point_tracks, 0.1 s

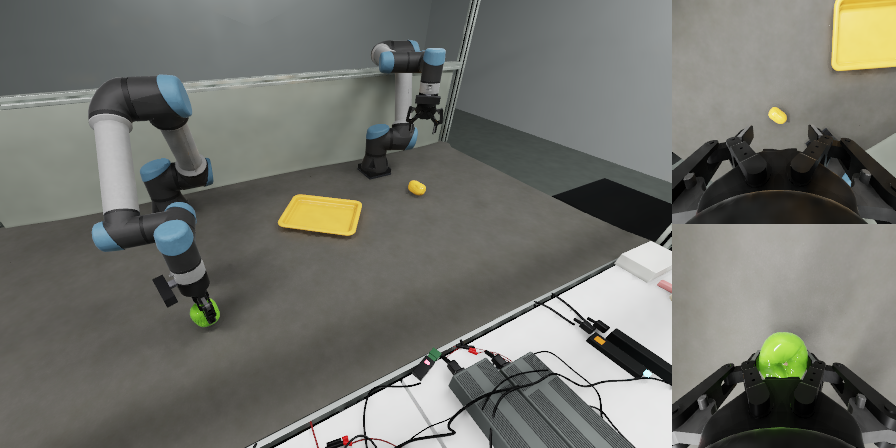R -374 251 837, 0 80 61, -68 -45 58, 62. L 368 -395 1240, 1 80 60, -96 -15 23, 85. Camera 760, 0 -80 -60
0: (194.1, 283.2, 0.765)
1: (212.3, 320.4, 0.813)
2: (200.5, 302.5, 0.861)
10: (427.1, 101.9, 1.168)
11: (409.7, 130.6, 1.252)
12: (435.0, 132.5, 1.228)

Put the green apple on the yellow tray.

0: (192.0, 263.6, 0.742)
1: (207.9, 298.8, 0.801)
2: (201.6, 289.9, 0.827)
